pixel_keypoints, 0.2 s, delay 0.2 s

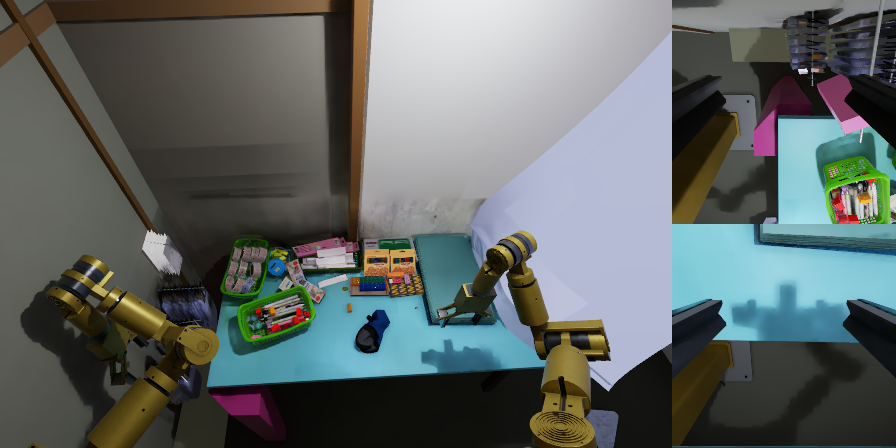R 385 318 1127, 0 63 77, 100 -5 4, 91. L -556 398 1012, 1 66 75, -7 -75 65, 91. Camera 1217, -1 -65 -76

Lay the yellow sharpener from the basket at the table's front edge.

L288677507312671507300730510
